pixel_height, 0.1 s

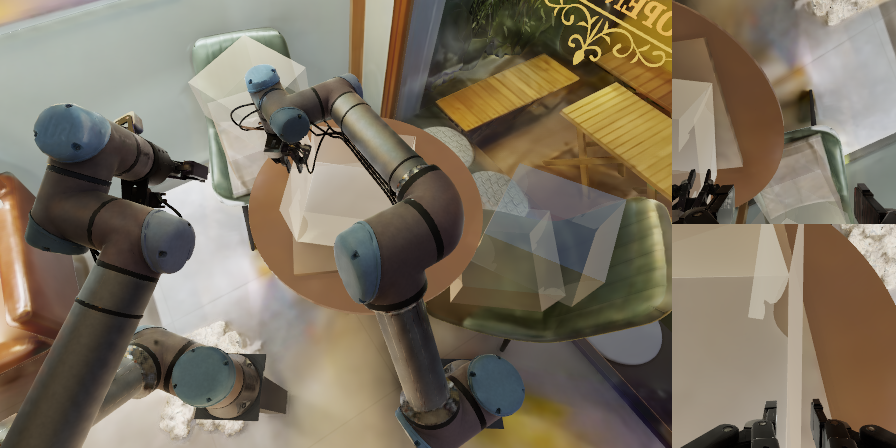R -140 819 665, 12 99 -3, -98 13 16, 28. L -343 598 464, 2 89 46, -100 0 5, 88. Camera 1015, -2 87 50, 100 2 0

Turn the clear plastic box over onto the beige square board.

R294167199500500500472
